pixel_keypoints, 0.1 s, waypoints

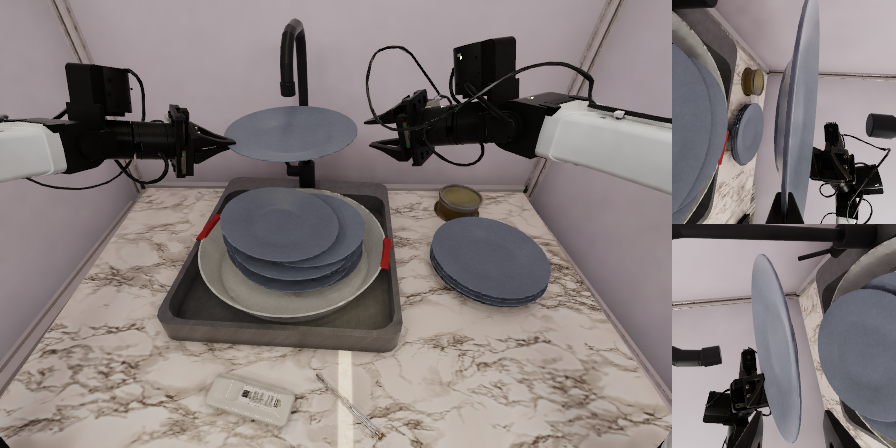R 65 -155 565, -79 -8 61, 27 84 47, 37. L -187 -140 581, 85 -10 53, 23 -82 -52, 3. Camera 563, 2 -77 -64

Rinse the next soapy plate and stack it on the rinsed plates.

R608355502534338497542390502 L316380504394377508394391503
